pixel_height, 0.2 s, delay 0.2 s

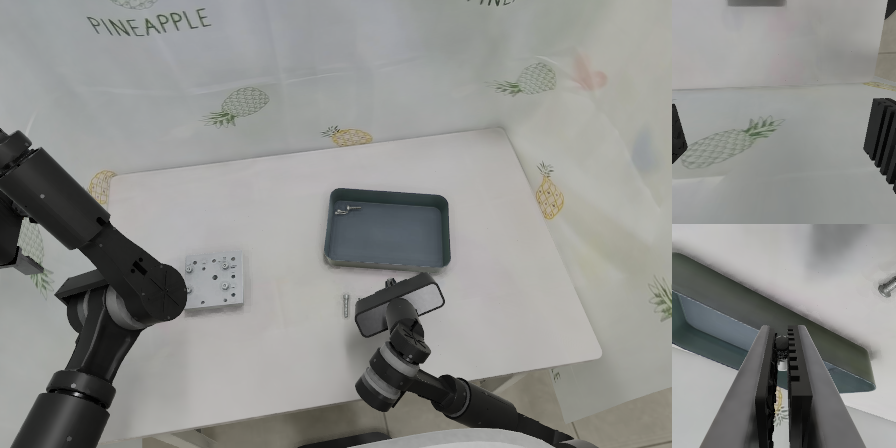R 107 855 363, 3 78 62, -91 28 -30, 5. L -421 594 322, 1 100 -1, 15 -1 -99, 80. Camera 943, 0 86 51, 100 0 0

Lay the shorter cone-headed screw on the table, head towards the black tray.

R390303040497536530496 L035241349500500500500
